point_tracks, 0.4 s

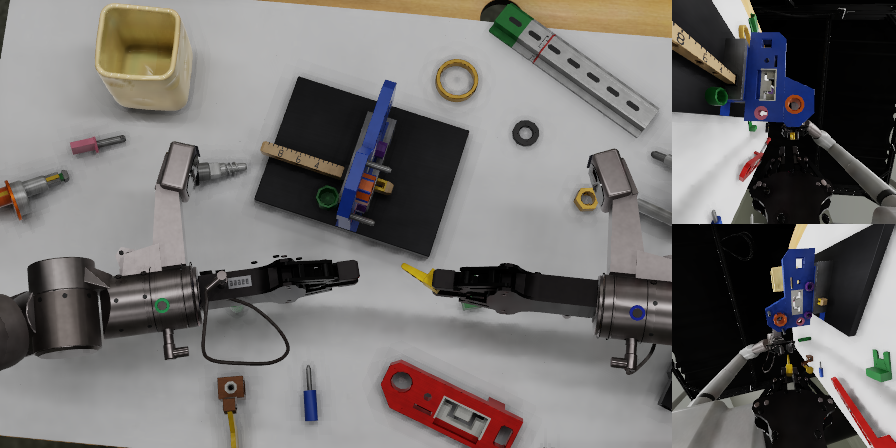R 99 55 963, -98 -10 17, 13 34 93, 11. L 10 46 978, 99 -13 8, 5 -26 -96, 14. Camera 1087, 0 -20 -98
0: (576.0, 297.4, 0.943)
1: (443.0, 278.4, 0.949)
2: (444.1, 287.9, 0.978)
10: (219.3, 290.9, 0.968)
11: (347.9, 269.6, 0.961)
12: (345.9, 277.3, 0.994)

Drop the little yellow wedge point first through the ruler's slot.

0: (612.9, 313.5, 0.903)
1: (479.9, 270.5, 0.933)
2: (482.7, 275.2, 0.951)
10: (165.1, 257.7, 0.938)
11: (298.6, 242.9, 0.954)
12: (290.5, 245.6, 0.987)
